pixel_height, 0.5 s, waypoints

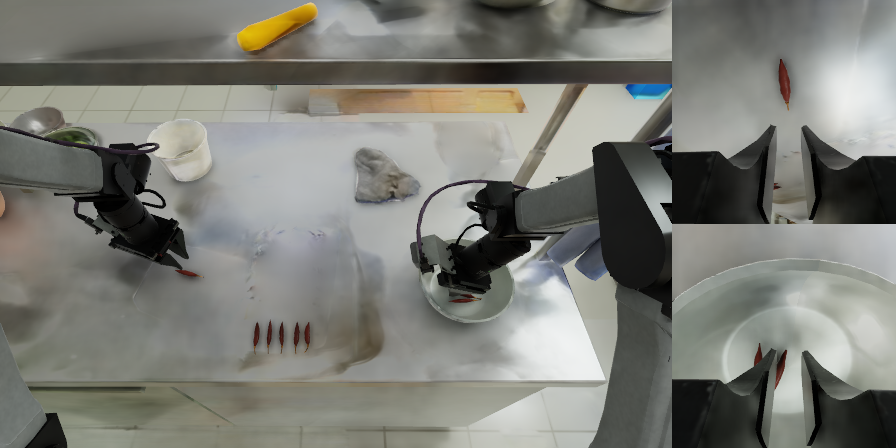R 224 677 327, -45 89 2, -3 -3 100, 20. L -317 638 368, 0 100 6, 35 -6 93, 20. Camera 700, -1 82 58, 100 1 0

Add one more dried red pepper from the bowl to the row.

R459290021497505499501 L178266036496482499501
